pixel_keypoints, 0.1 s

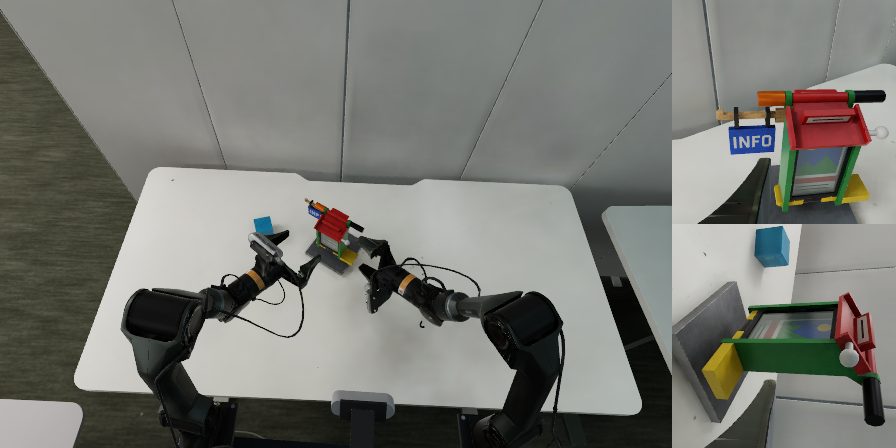R 67 79 983, -68 -45 59, -9 -74 -67, 92. L -86 55 951, 66 -51 55, 74 54 -39, 100. Camera 1042, 3 -53 -85

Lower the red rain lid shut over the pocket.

R571590485534574489532525480 L426578500483557499446513501
